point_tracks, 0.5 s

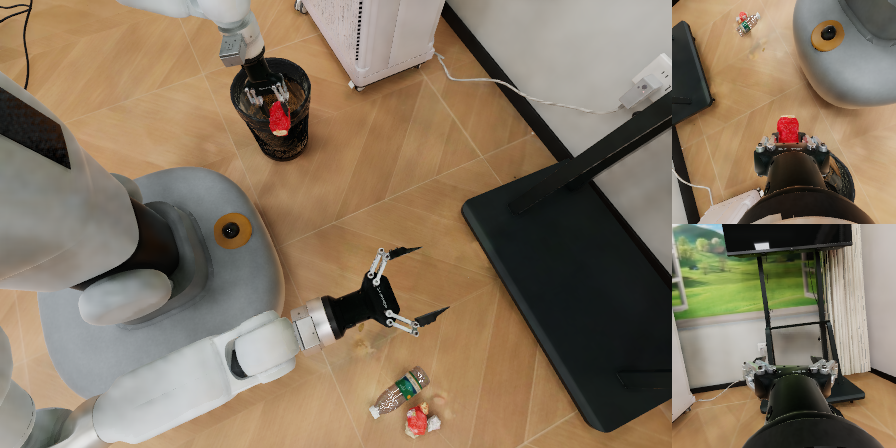R 165 86 543, 94 -34 11, 35 91 -21, 101. L -146 -275 848, 20 47 86, -98 7 19, 43. Camera 1049, 0 -34 -94
0: (368.9, 302.6, 0.530)
1: (421.3, 242.0, 0.556)
2: (451.9, 311.7, 0.531)
10: (260.7, 77.1, 0.745)
11: (267.6, 118.7, 0.854)
12: (290.9, 115.4, 0.842)

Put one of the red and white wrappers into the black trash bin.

10: (253.2, 35.8, 0.783)
11: (269.8, 76.2, 0.892)
12: (276.3, 76.3, 0.886)
